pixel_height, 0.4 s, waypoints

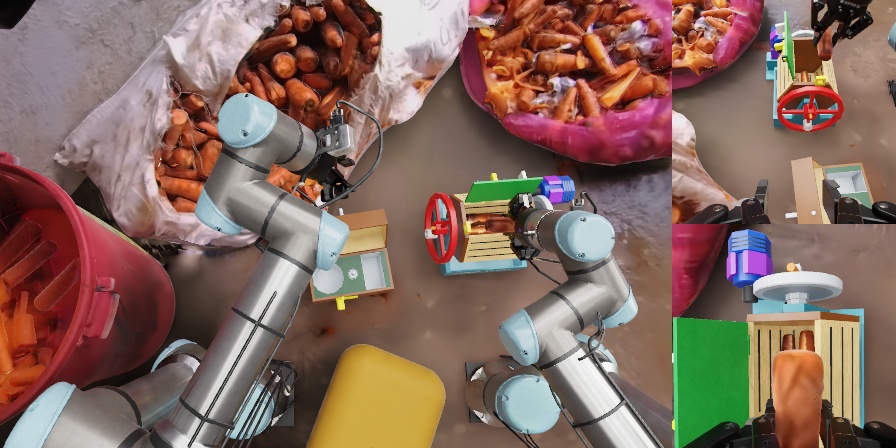R 386 997 245, -2 96 29, 6 29 -95, 36. L 32 860 306, 50 86 4, 8 0 -100, 48. Camera 1256, 1 97 24, 100 -1 0

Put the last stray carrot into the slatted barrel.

R504217225502499500465 L348176396500500500499
